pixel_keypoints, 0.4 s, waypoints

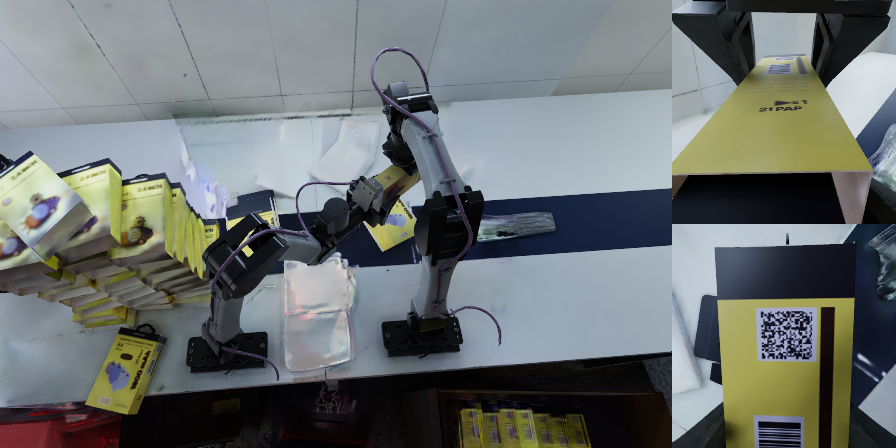R 185 -151 905, 23 28 93, 65 66 -36, 44. L 126 -88 903, 74 -59 31, 67 64 -38, 71. Camera 968, -1 -46 -89

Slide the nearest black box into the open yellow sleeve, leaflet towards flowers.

R569379500563404498578423502 L516489504563467502536432505
